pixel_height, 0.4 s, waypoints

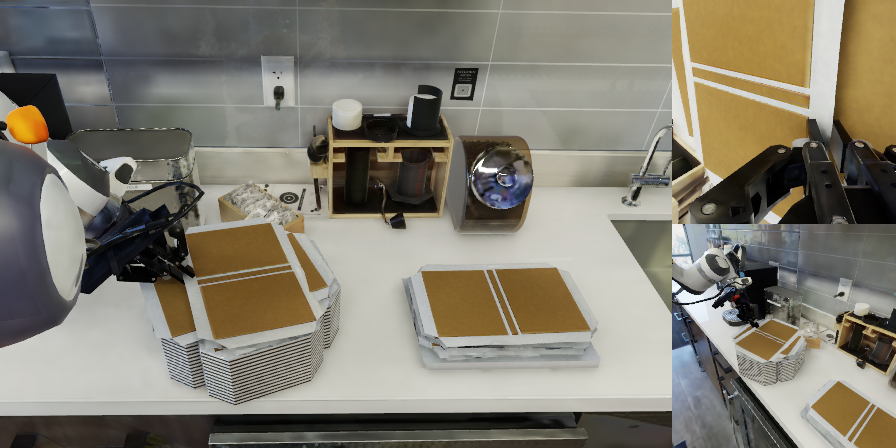R -228 628 669, 53 82 22, -76 57 -31, 13. Camera 777, 1 62 79, 100 -2 0

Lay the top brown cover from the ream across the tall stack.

R183270155499500501487
